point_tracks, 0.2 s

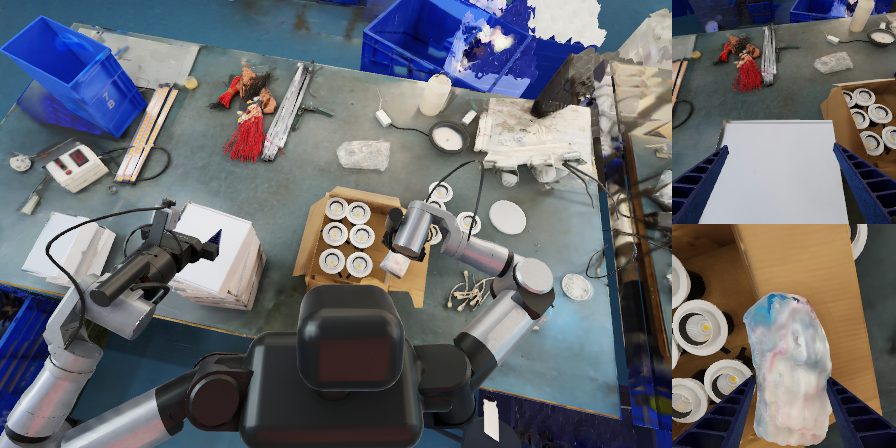R 202 89 1081, 8 22 97, 88 44 -17, 65. L -325 4 816, 20 -51 84, 96 29 -5, 103. Camera 1213, 2 -39 -92
0: (404.8, 246.1, 0.964)
1: (388.1, 246.2, 1.088)
2: (412.9, 258.4, 1.074)
10: (167.8, 255.2, 0.715)
11: (223.0, 233.0, 0.813)
12: (174.3, 218.0, 0.819)

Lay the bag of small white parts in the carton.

0: (393.5, 242.7, 0.967)
1: (382.9, 245.9, 1.088)
2: (396.4, 251.2, 1.082)
